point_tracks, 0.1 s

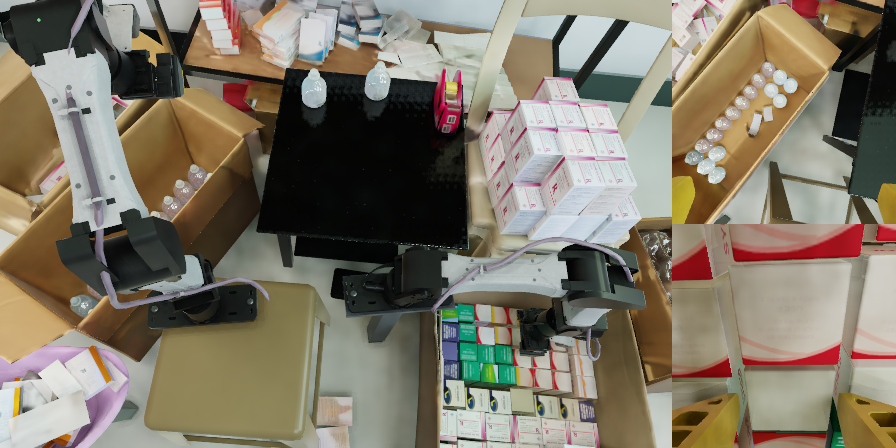R 474 284 1199, -5 41 91, -9 91 -41, 50. L -305 -210 725, -6 -5 100, 100 -8 5, 94. Camera 1202, 3 -41 -91
0: (544.2, 326.1, 1.090)
1: (521.8, 322.4, 1.214)
2: (523.9, 350.2, 1.185)
10: (102.8, 64.8, 0.605)
11: (174.4, 84.3, 0.728)
12: (98.7, 89.3, 0.722)

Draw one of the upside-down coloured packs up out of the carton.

0: (542.9, 326.6, 1.093)
1: (521.2, 322.9, 1.217)
2: (523.3, 350.4, 1.188)
10: (102.9, 64.8, 0.605)
11: (174.4, 84.2, 0.728)
12: (98.7, 89.3, 0.722)
